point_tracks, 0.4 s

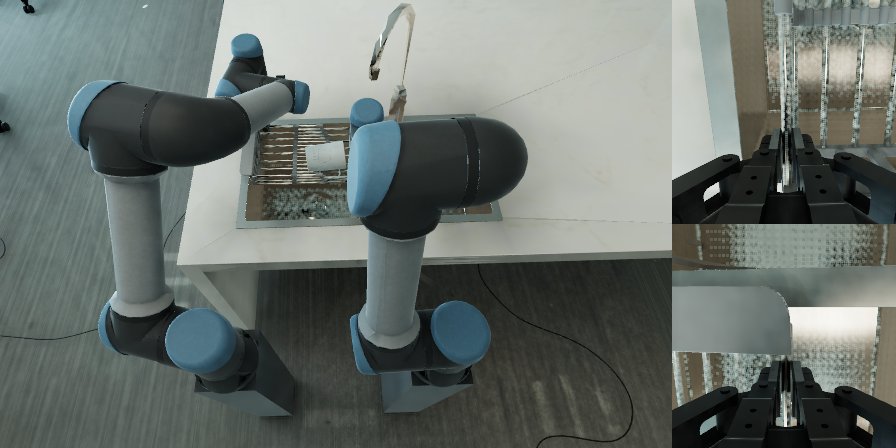R 74 -143 1173, 1 37 93, 2 93 -37, 7. L -218 -305 1256, 2 48 88, 1 88 -48, 7. Camera 989, -2 -49 -87
0: (363.4, 152.6, 1.062)
1: (361.2, 170.6, 1.178)
2: (361.6, 178.8, 1.168)
10: (258.7, 96.8, 1.151)
11: (265.5, 129.1, 1.250)
12: (266.1, 122.6, 1.263)

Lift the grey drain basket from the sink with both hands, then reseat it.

0: (362.9, 158.5, 1.080)
1: (360.8, 176.9, 1.195)
2: (361.1, 182.9, 1.187)
10: (260.5, 104.1, 1.173)
11: (267.1, 134.8, 1.273)
12: (267.5, 129.9, 1.283)
